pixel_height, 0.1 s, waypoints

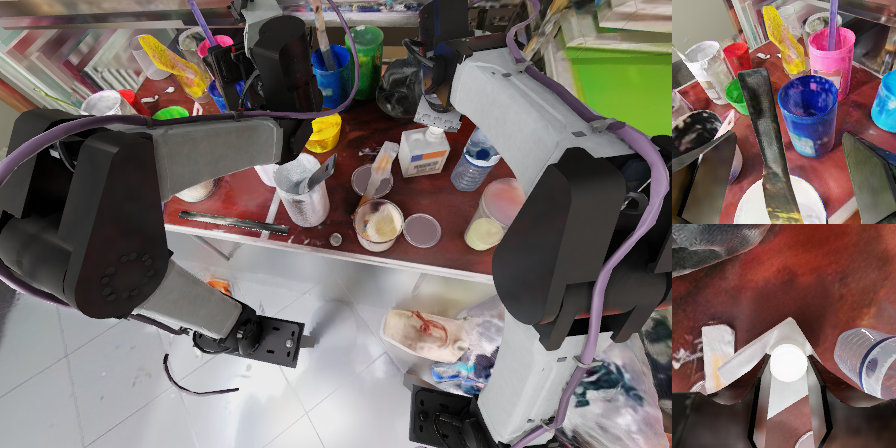R 175 430 422, 32 74 59, 89 -2 -46, 28. L -204 317 457, -70 1 71, 70 18 69, 86. Camera 562, -8 90 42, 100 9 0

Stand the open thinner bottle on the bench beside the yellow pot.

R433110168503502500472 L257072245491533499501
